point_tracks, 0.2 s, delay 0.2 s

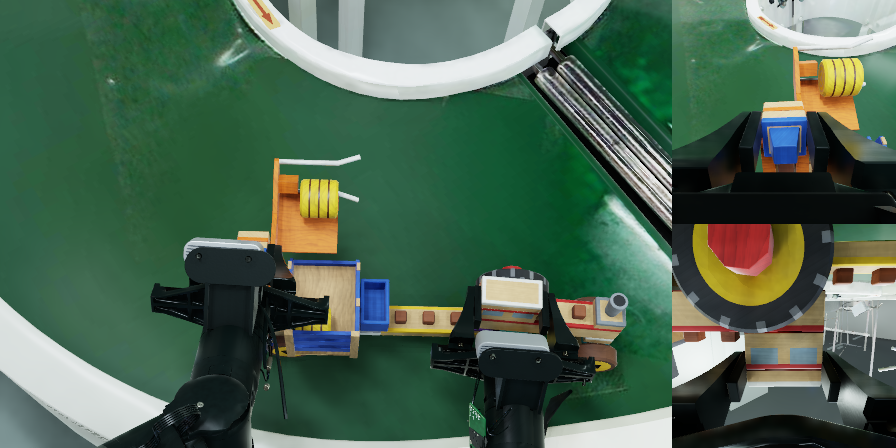R 186 77 959, 9 -79 60, -100 -8 4, 63. L -85 28 898, 5 -58 82, 100 8 -1, 32. Camera 1019, 0 -43 -90
0: (512.9, 397.9, 0.886)
1: (548.6, 299.3, 0.957)
2: (470.9, 292.6, 0.960)
10: (234.8, 332.5, 0.800)
11: (277.5, 253.7, 0.898)
12: (226.0, 249.8, 0.898)

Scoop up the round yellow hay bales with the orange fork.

0: (511.0, 397.9, 0.883)
1: (528.4, 297.0, 0.954)
2: (489.1, 293.4, 0.956)
10: (230.5, 351.5, 0.799)
11: (272.7, 264.1, 0.891)
12: (224.2, 261.6, 0.893)
